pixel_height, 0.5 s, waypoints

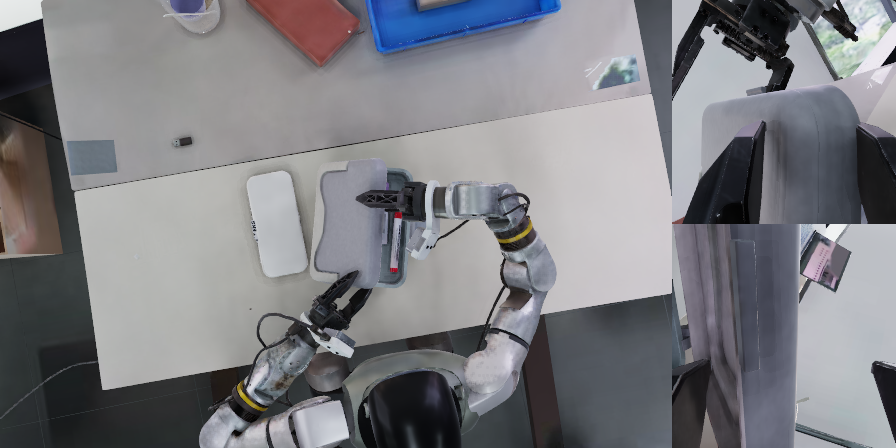R 55 1071 82, -91 42 5, -42 -91 3, 64. L 41 1086 -53, 69 -14 71, 66 55 -52, 33. Camera 1327, 0 100 4, 100 0 0

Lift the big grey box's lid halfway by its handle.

R406199276493507504502 L358282242500499496498
